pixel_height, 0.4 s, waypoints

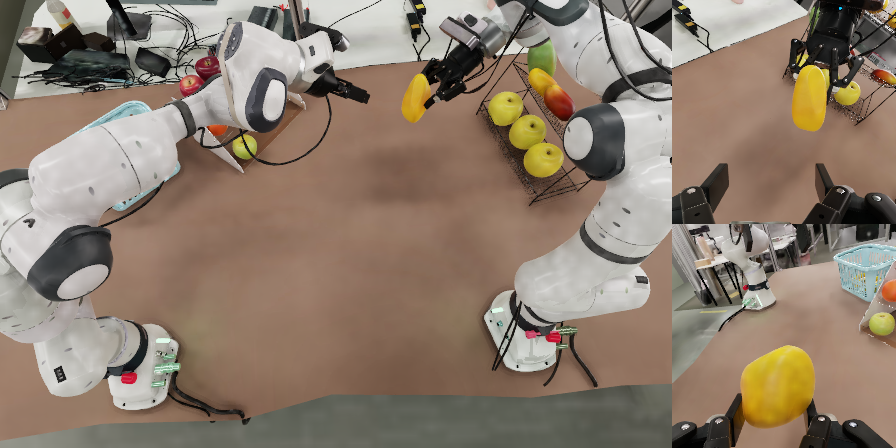R 212 804 707, -73 49 -48, -42 25 88, 51. L 31 718 647, 62 71 32, 69 -31 -65, 78. Camera 1158, -2 92 40, 100 2 0

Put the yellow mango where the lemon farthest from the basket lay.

R393094370493489545461 L359094419499511503499
